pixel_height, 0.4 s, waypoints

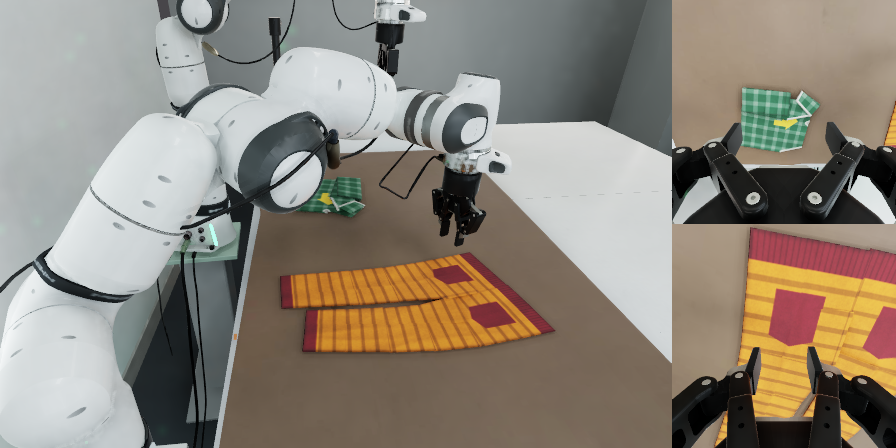R 256 492 816, -2 100 1, 48 2 -88, 45. L 135 253 1225, -4 100 -1, 8 -1 -100, 88. Camera 595, 0 49 87, 100 0 0

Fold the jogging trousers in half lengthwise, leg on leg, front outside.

R435240070499521499501
